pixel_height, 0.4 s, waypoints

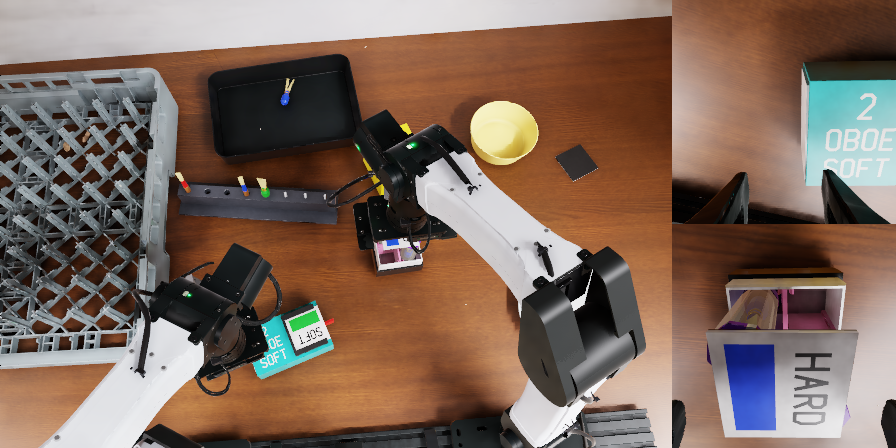R 88 802 290, 0 100 0, 99 0 14, 92. L -156 823 119, -1 100 -1, 92 2 39, 36. Camera 915, -1 93 36, 100 1 0

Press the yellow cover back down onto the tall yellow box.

R405215166501500500501 L236353092500500500499
